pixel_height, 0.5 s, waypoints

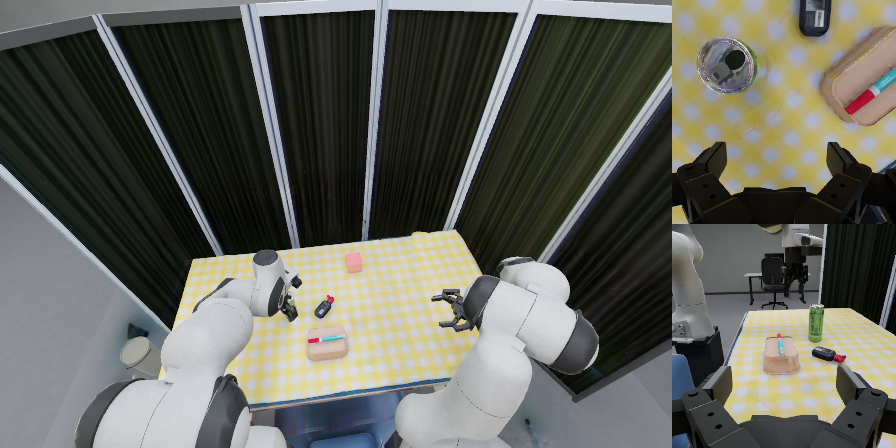R 324 917 456, -98 17 -4, -4 1 100, 85. L -224 947 476, -3 100 0, 81 2 -58, 85. Camera 1138, -2 72 70, 100 3 0

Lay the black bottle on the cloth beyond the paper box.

R437311222500500500501 L266323214500502497499
